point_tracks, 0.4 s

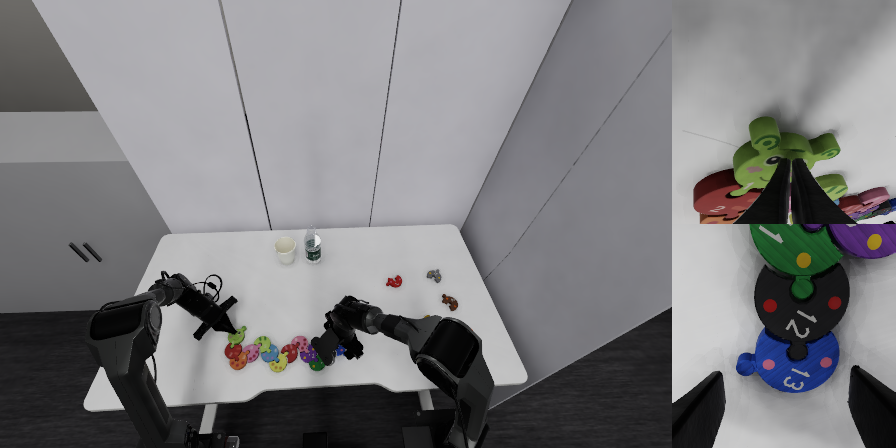R 16 347 838, -5 66 75, -61 -62 50, 68. L -312 320 870, 51 70 50, 66 -69 30, 0. Camera 880, 1 -69 -72
0: (344.3, 327.2, 0.747)
1: (350.9, 356.0, 0.816)
2: (332.4, 331.1, 0.859)
10: (203.3, 307.7, 0.810)
11: (235.2, 327.1, 0.873)
12: (230.2, 332.4, 0.867)

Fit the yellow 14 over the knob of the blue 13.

0: (344.5, 325.3, 0.743)
1: (339.9, 357.1, 0.806)
2: (341.2, 326.5, 0.863)
10: (203.6, 308.6, 0.811)
11: (235.0, 328.2, 0.874)
12: (229.9, 333.5, 0.868)
